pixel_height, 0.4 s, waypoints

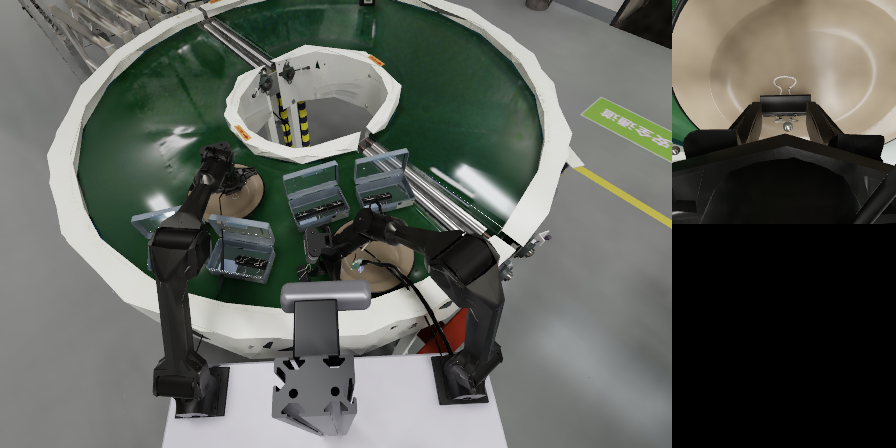R -78 835 398, -64 77 -7, 13 2 -99, 37. L -331 836 664, -18 91 37, -90 -1 -43, 38. Camera 877, -1 84 54, 100 2 0

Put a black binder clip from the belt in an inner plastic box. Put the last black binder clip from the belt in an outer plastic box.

R311267042499501501501 L232187044502500500501
